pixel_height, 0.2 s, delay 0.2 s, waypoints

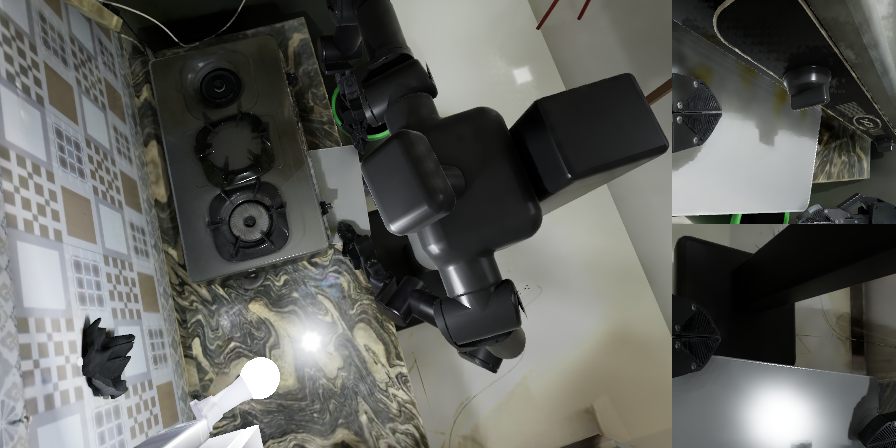R 87 1384 576, 23 76 -60, -95 3 -32, 0. L 19 1372 305, -44 49 75, 87 4 49, 0. Camera 1394, 0 97 22, 100 0 0

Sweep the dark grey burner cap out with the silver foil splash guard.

R357151008499502502500 L344228010498501497500
